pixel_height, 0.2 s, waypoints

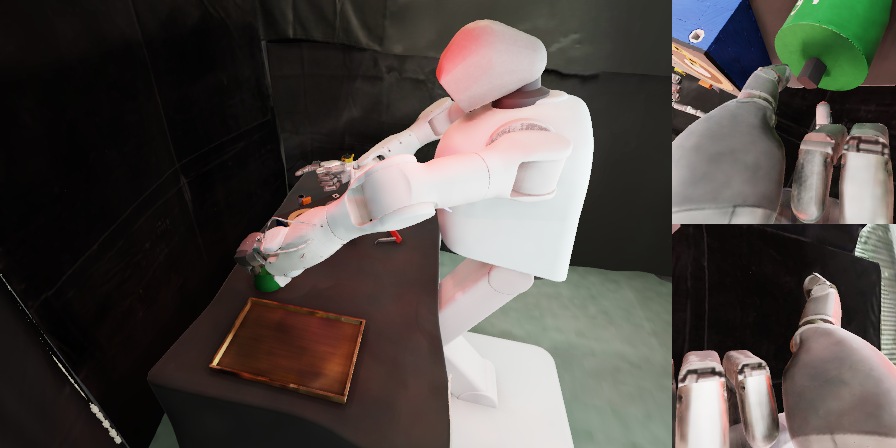R -86 604 1130, -69 -6 -72, 67 -45 -59, 95, tips -59 -44 198, -61 -158 197, -24 -78 95, -3 -79 90, 15 -86 80. L -198 687 811, 5 87 50, -99 0 11, 43, tips -49 71 197, -50 124 198, -26 77 97, -6 79 92, 12 85 81. Camera 784, 0 58 82, 100 0 0

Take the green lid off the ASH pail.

L265259091500502500499
